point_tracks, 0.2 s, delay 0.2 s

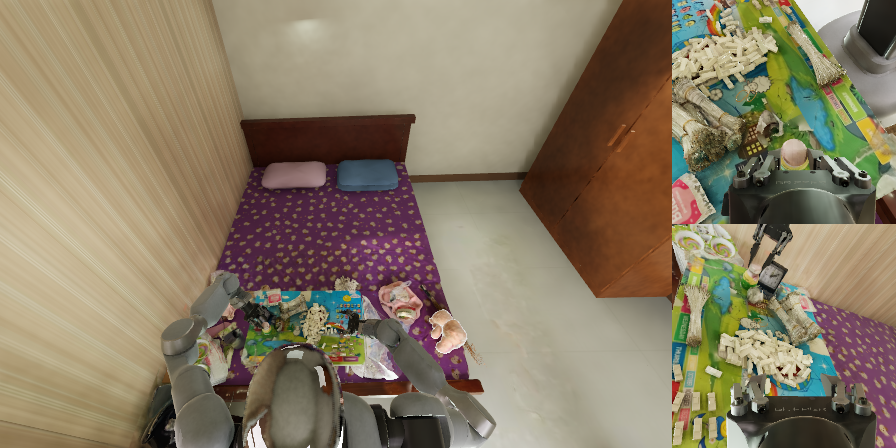R 7 439 1279, -68 8 73, 17 -95 26, 66. L -339 482 1337, 45 75 49, -43 66 -62, 32. Camera 1607, -3 -70 -72
0: (356.8, 325.0, 1.191)
1: (336.0, 330.0, 1.268)
2: (339.2, 310.4, 1.291)
10: (250.0, 309.9, 1.278)
11: (261.7, 330.0, 1.321)
12: (268.2, 320.3, 1.353)

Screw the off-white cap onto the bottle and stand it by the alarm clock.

0: (356.9, 325.0, 1.191)
1: (336.1, 330.0, 1.268)
2: (339.3, 310.5, 1.291)
10: (249.8, 310.6, 1.278)
11: (260.2, 332.4, 1.315)
12: (269.0, 319.4, 1.358)
